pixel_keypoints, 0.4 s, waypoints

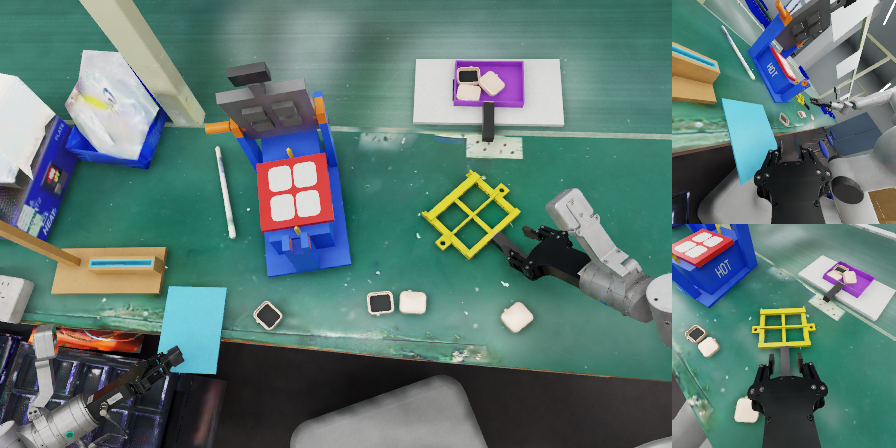R 300 31 806, -42 -30 86, 75 -64 15, 41. L -264 216 803, 81 -48 33, 39 3 -92, 26. Camera 857, -12 -35 -93

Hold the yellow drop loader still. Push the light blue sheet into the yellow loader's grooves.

R747570500670548500698509500 L272825525329741515333737511
